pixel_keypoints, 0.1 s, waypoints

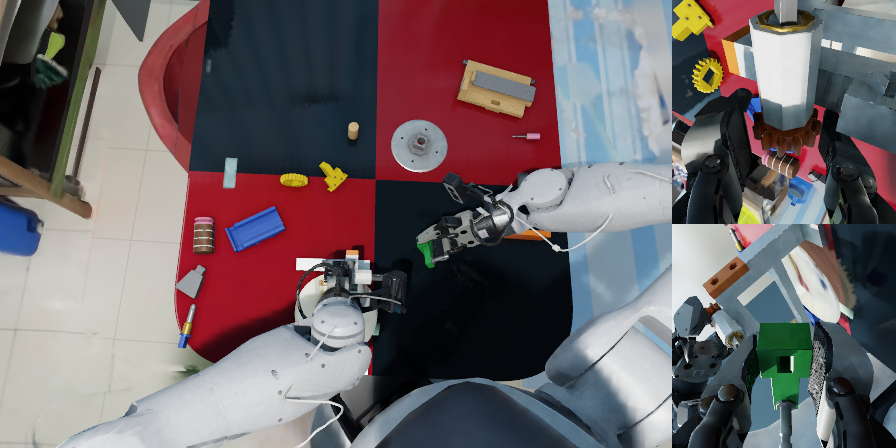R 184 41 885, -83 33 45, 56 52 65, 33. L 3 101 840, 1 -29 96, -3 96 29, 42. Camera 994, 0 -22 -97

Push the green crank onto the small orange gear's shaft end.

R643510502584533506588542482 L501620500501584493502570507
